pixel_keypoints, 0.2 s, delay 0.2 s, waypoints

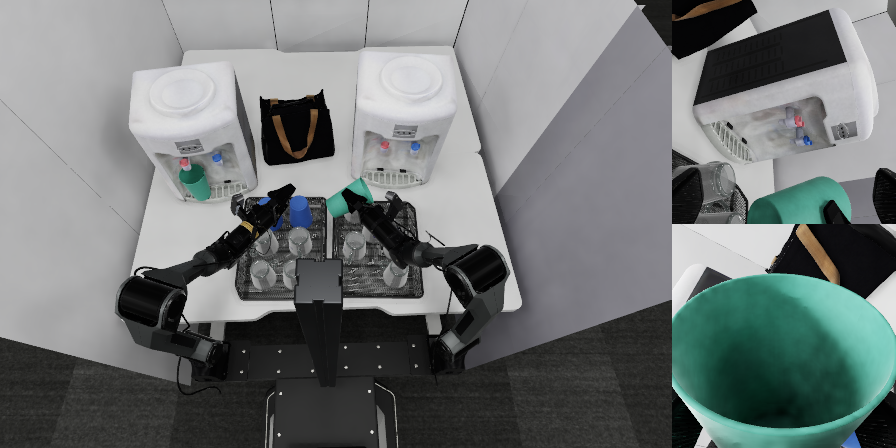R 46 -71 1024, -58 -65 50, 42 29 86, 71. L -133 -70 985, 59 -64 50, 33 -37 -87, 93. Camera 1091, 1 -47 -88

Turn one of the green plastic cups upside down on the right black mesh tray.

R526511481497457481497471449 L424518502458458479460493490
